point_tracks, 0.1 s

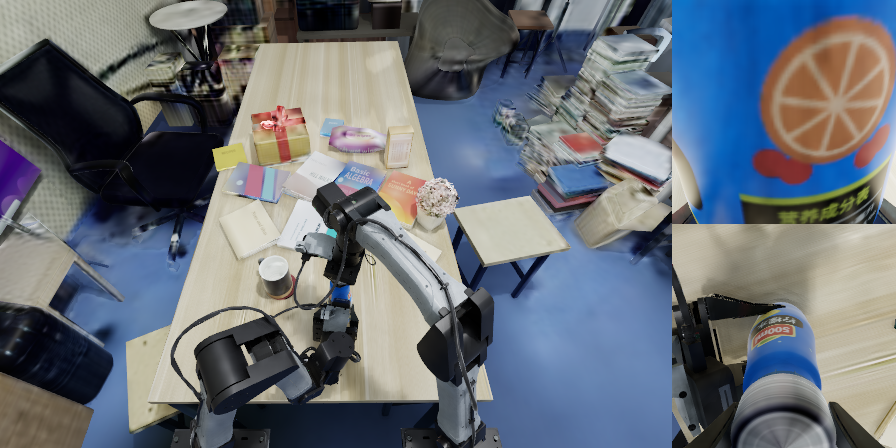R 10 115 761, -13 58 80, 27 -76 60, 41. L 9 214 872, 16 -58 80, 99 12 -11, 62. Camera 877, -2 -63 -78
0: (349.2, 246.9, 0.665)
1: (336.7, 287.1, 0.743)
2: (343.8, 264.0, 0.779)
10: (331.3, 348.2, 0.777)
11: (355.2, 309.8, 0.868)
12: (323.9, 305.0, 0.877)

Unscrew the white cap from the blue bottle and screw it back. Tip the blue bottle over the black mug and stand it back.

0: (349.6, 252.4, 0.675)
1: (339.6, 283.0, 0.766)
2: (342.9, 275.9, 0.777)
10: (331.3, 348.2, 0.777)
11: (347.5, 308.6, 0.870)
12: (331.4, 306.1, 0.875)
